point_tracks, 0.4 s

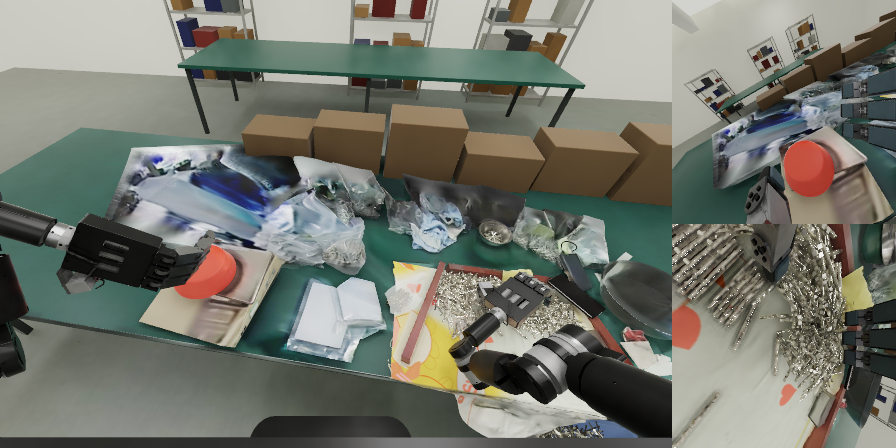R 548 265 959, 16 68 72, -98 5 16, 114, tips -112 -42 144, -162 -174 129, -137 -196 130, -110 -215 123. L -418 50 655, -31 -38 87, 95 -20 25, 114, tips -112 41 144, -161 174 130, -136 197 129, -109 215 122. Base. Camera 881, 1 -72 -70
0: (512.3, 285.3, 0.873)
1: (524.3, 304.2, 0.948)
2: (480.5, 304.6, 0.970)
3: (-0.112, -0.042, 0.144)
4: (-0.162, -0.174, 0.129)
5: (-0.137, -0.196, 0.130)
6: (-0.110, -0.215, 0.123)
10: (134.4, 274.6, 0.550)
11: (182.4, 240.0, 0.672)
12: (116.4, 252.8, 0.638)
13: (-0.112, 0.041, 0.144)
14: (-0.161, 0.174, 0.130)
15: (-0.136, 0.197, 0.129)
16: (-0.109, 0.215, 0.122)
base: (0.000, 0.000, 0.000)

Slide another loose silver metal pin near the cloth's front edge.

0: (512.8, 287.2, 0.870)
1: (524.7, 305.9, 0.946)
2: (480.7, 306.1, 0.968)
3: (-0.113, -0.042, 0.143)
6: (-0.109, -0.214, 0.123)
10: (134.5, 274.5, 0.550)
11: (182.4, 240.0, 0.672)
12: (116.4, 252.8, 0.638)
14: (-0.160, 0.174, 0.130)
